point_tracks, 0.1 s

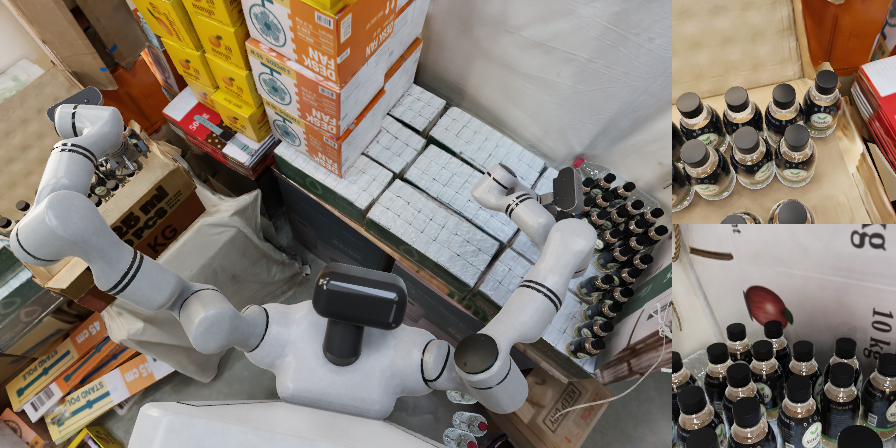R 591 24 1017, 81 34 48, -15 91 -39, 41. L -470 -150 964, -23 2 97, 80 -56 21, 45. Camera 1073, 0 -39 -92
0: (549.0, 216.7, 0.959)
1: (575.3, 222.5, 1.029)
2: (577.1, 245.2, 1.006)
10: (120.1, 149.2, 0.847)
11: (146.6, 152.2, 0.970)
12: (121.6, 166.9, 0.957)

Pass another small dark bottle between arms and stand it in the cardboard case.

0: (539.9, 212.7, 0.953)
1: (566.4, 220.2, 1.021)
2: (568.2, 227.7, 1.013)
10: (125.5, 148.9, 0.832)
11: (155.4, 151.6, 0.955)
12: (128.5, 163.9, 0.945)
